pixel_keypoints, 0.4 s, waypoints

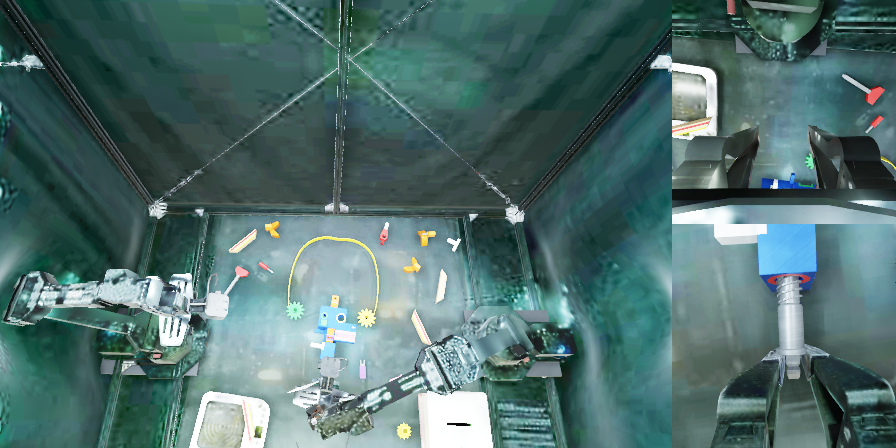R -34 432 1112, -2 -6 100, 99 17 3, 9. L -334 217 951, 6 43 90, -1 -90 44, 40. Camera 1231, 2 -44 -90

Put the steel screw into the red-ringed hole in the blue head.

R488766505484732504492734504 L334620500358620501354662498
